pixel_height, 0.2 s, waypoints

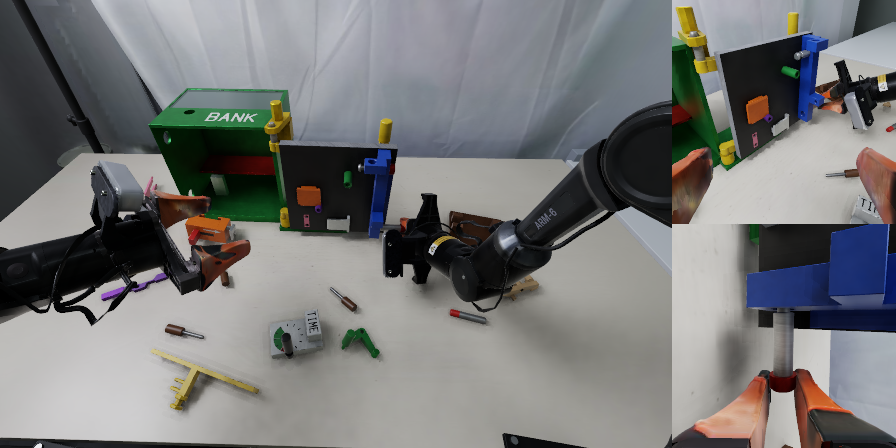R 139 429 425, -23 47 85, 3 -87 49, 17. L -158 287 291, 73 26 64, 66 2 -76, 100. Camera 481, 0 70 72, 100 0 0

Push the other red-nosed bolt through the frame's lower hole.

R404229052499500500483 L219225195500500500501
